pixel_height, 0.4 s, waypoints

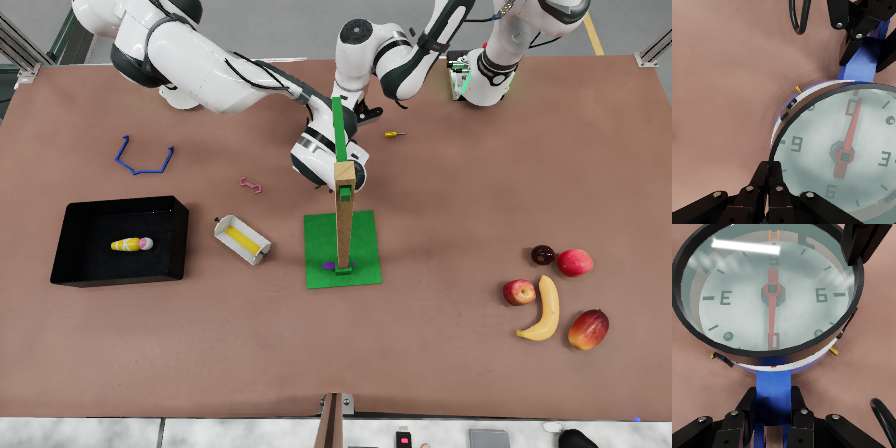R -17 909 489, -10 87 49, 98 0 20, 31. L 27 859 620, -2 100 1, -93 -1 -37, 5. Camera 939, -1 94 33, 100 2 0

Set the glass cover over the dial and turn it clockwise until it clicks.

R335175030500500500469 L349130092507501494495
